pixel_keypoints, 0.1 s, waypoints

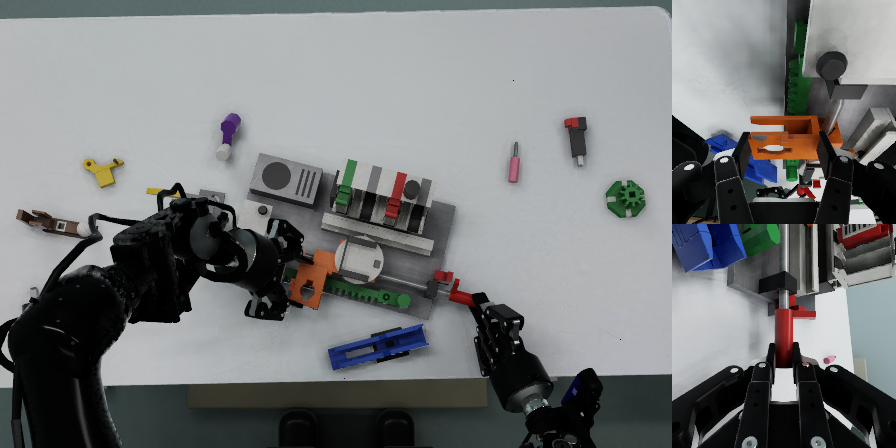R 212 119 1206, -29 -70 65, 14 -70 -70, 18. L -51 86 1193, 49 29 82, 24 -95 19, 62. Camera 1243, 0 -21 -98

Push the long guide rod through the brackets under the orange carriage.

R671717499634624494637611504 L419557499469567496462607503
